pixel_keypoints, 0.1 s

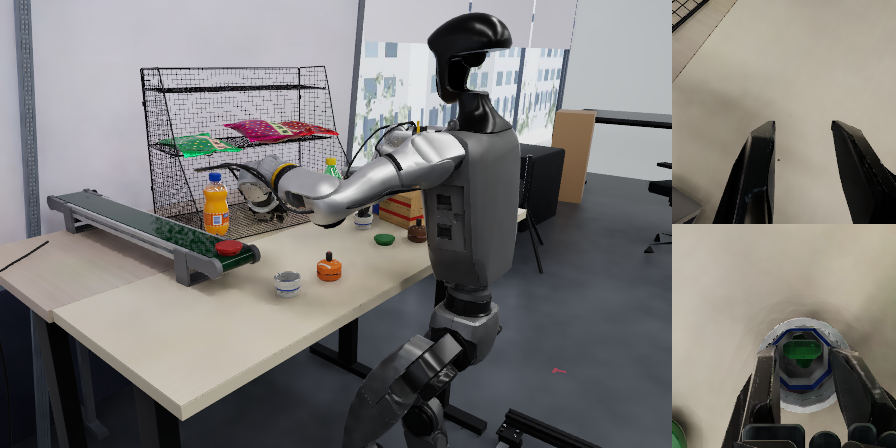R 68 -29 1353, -35 87 36, 16 -32 93, 27. L -133 -8 1091, 10 45 89, 99 6 -14, 28. Camera 443, 1 -95 -32

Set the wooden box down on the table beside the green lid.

R543417497525483500527477495 L425452500450495500426493500
